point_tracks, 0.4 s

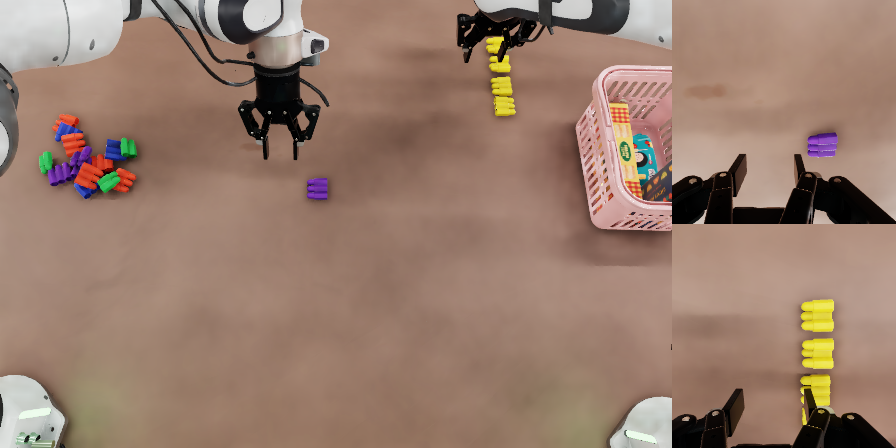R 292 -332 1019, 0 40 92, 100 0 0, 62. L -101 -132 946, -2 77 64, 99 8 -6, 51. Camera 892, 0 -38 -93
0: (501.5, 8.5, 0.909)
1: (463.0, 56.0, 1.019)
2: (504.4, 55.8, 1.019)
10: (277.8, 90.9, 0.869)
11: (300.4, 153.4, 0.943)
12: (262.1, 150.8, 0.948)

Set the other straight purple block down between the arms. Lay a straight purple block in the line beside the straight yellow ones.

0: (472.3, 32.8, 0.890)
1: (435.9, 78.0, 1.000)
2: (478.1, 77.9, 1.001)
10: (231.5, 96.3, 0.856)
11: (255.4, 158.2, 0.936)
12: (219.0, 149.8, 0.947)
